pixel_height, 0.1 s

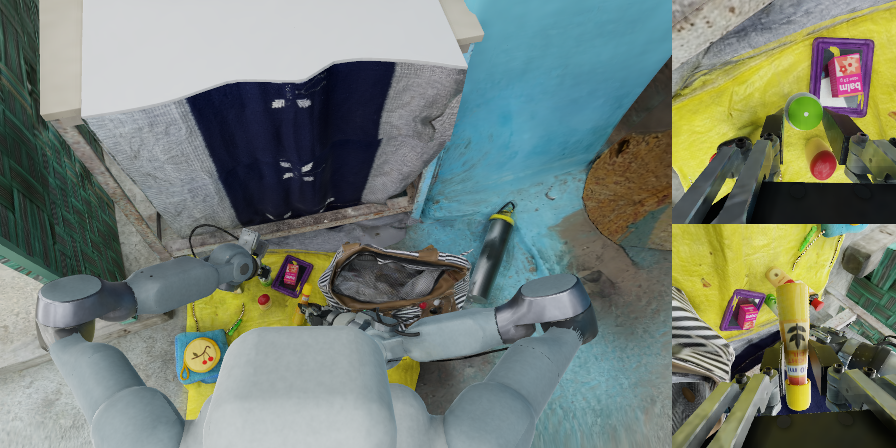R -68 1260 355, -60 64 48, -79 -56 -24, 23. L -196 1369 486, 11 95 29, 94 0 -34, 33. Camera 1483, 1 91 42, 100 -1 0

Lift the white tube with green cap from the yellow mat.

R292315184531479490477 L262270114500501500483
